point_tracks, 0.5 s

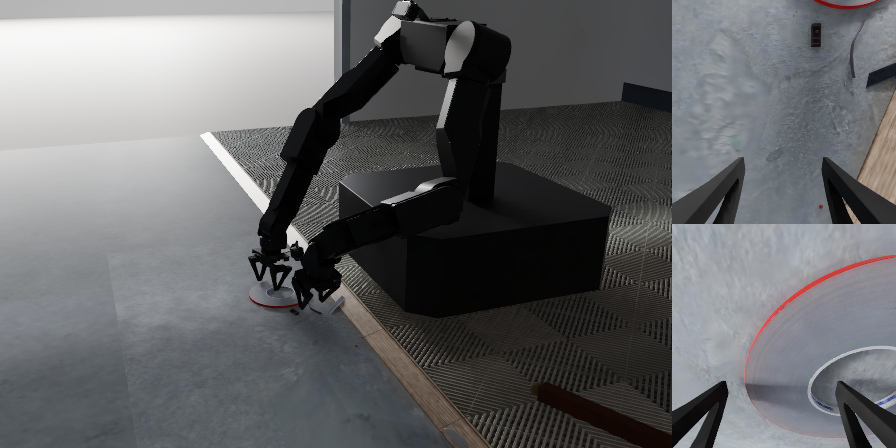R -197 168 2064, -10 96 26, 64 26 -72, 84. L -60 192 1759, -20 80 56, 77 -22 59, 59. Camera 883, 0 -94 -34
0: (271.7, 242.4, 2.033)
1: (258.3, 276.1, 2.102)
2: (278.8, 287.7, 2.026)
10: (320.9, 263.9, 1.692)
11: (324.2, 296.8, 1.782)
12: (299.0, 305.9, 1.736)

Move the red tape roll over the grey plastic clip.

0: (271.6, 243.5, 2.036)
1: (260.1, 278.1, 2.098)
2: (276.5, 287.6, 2.037)
10: (320.9, 264.0, 1.692)
11: (324.5, 296.8, 1.783)
12: (298.8, 306.1, 1.735)
